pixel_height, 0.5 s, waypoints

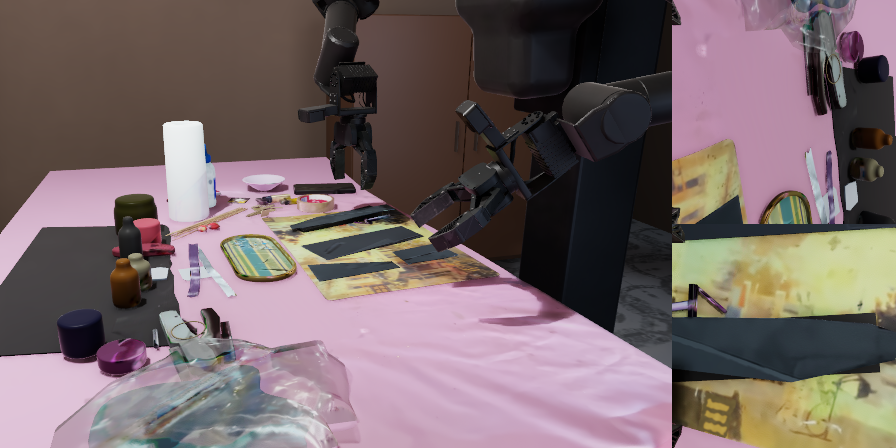R 35 332 1305, 1 100 0, -51 0 86, 108. L 120 295 860, -81 59 -8, -11 -1 99, 108. Camera 407, 0 30 95, 100 0 0

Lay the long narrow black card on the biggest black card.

R350201053500500500467
